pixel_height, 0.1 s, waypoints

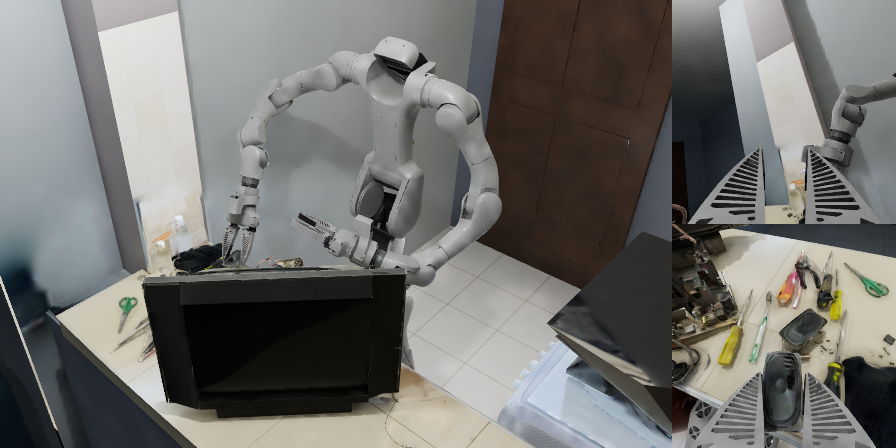R -327 1280 1669, -20 82 -53, -93 1 37, 53. L -105 1063 1572, -89 -29 34, 27 26 93, 55. Camera 1347, 0 56 83, 100 0 0

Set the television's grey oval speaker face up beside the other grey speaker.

R233259068500500501490 L300220284500499500501
